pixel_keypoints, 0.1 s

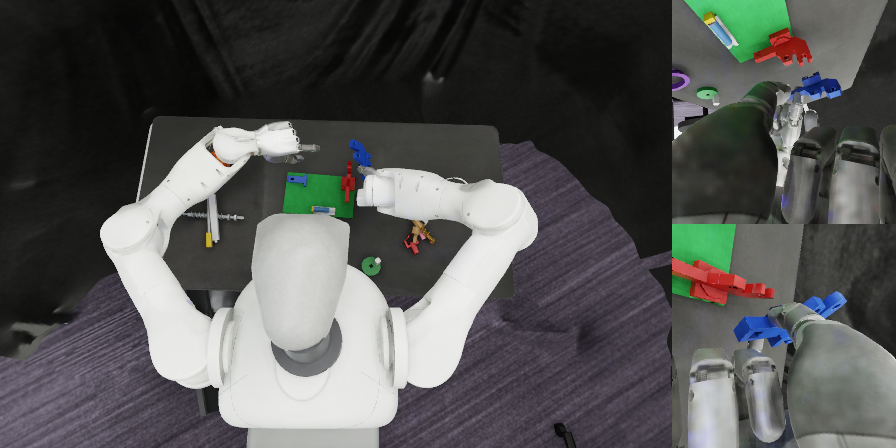R 83 -159 1221, -66 -29 70, -68 -17 -71, 16, tips -36 -86 194, -35 -110 193, -17 -77 100, 3 -78 93, 23 -84 83. L -85 -197 1139, 47 2 88, 78 -47 -40, 29, tips -45 76 198, -43 114 198, -20 75 101, 1 77 96, 18 80 85. Camera 1240, 1 -30 -95

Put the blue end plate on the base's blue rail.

R555435498527423492523420502t500500500i500500500 L445382498476389501465400498t500500500i500500500l500500500
